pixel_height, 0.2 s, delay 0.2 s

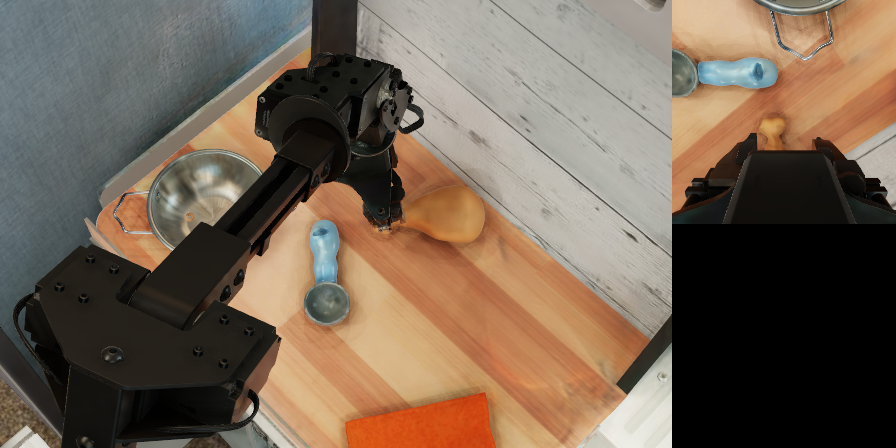R 35 720 388, 12 99 7, -8 -6 99, 39. Camera 774, 0 90 44, 100 0 0

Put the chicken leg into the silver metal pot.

R388190046495500497501
